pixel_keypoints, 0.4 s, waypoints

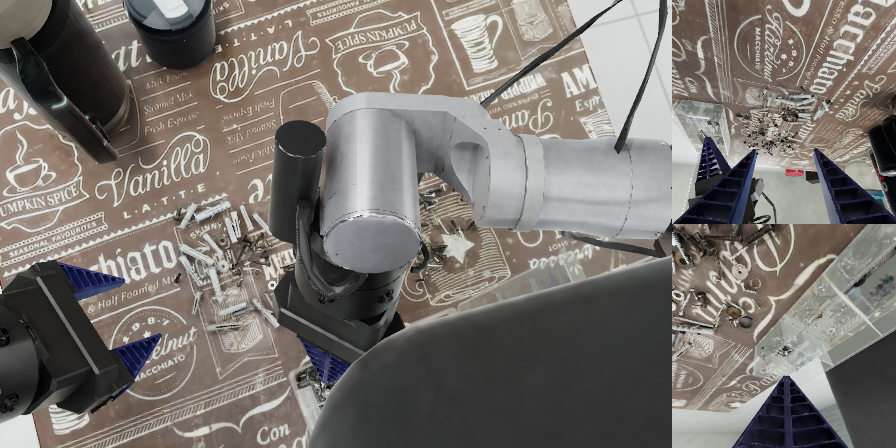R -7 144 817, -9 58 81, 88 43 -21, 2. L -182 79 758, 38 -9 92, -58 -80 16, 59. Camera 896, 0 -19 -98

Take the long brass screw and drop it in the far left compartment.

R505635524485717521501730522 L203678500272577501323691500
